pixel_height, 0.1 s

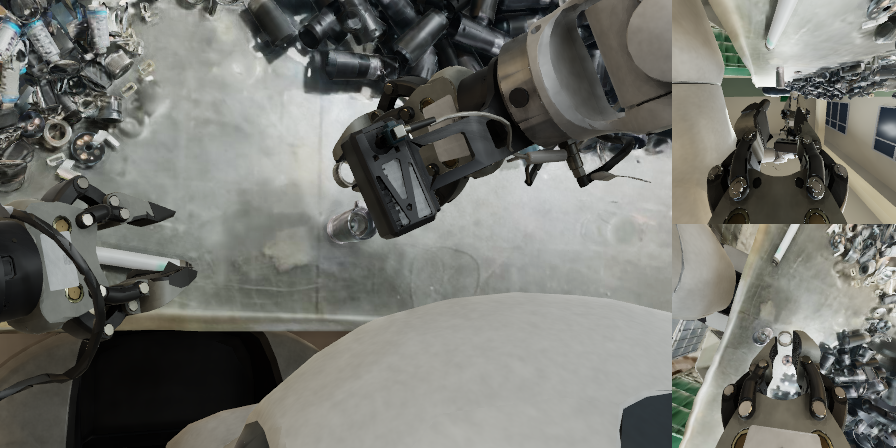R 236 628 112, -48 85 -22, -42 0 91, 19. L 86 609 49, 82 54 18, -21 0 98, 29. Camera 715, 33 94 10, 94 -33 0

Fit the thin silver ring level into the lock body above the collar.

R368190087497499506489 L161244106500500500501
